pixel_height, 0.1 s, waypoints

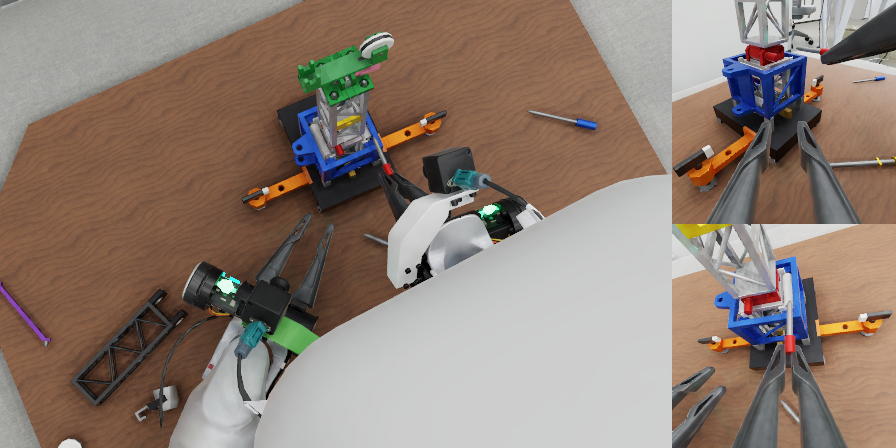R 51 699 164, -43 52 73, 90 25 36, 5. L -19 728 119, 44 1 90, 90 1 -44, 19. Camera 817, 0 99 17, 100 0 0

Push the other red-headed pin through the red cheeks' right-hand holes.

R391179118501501500495 L317232089501499499501
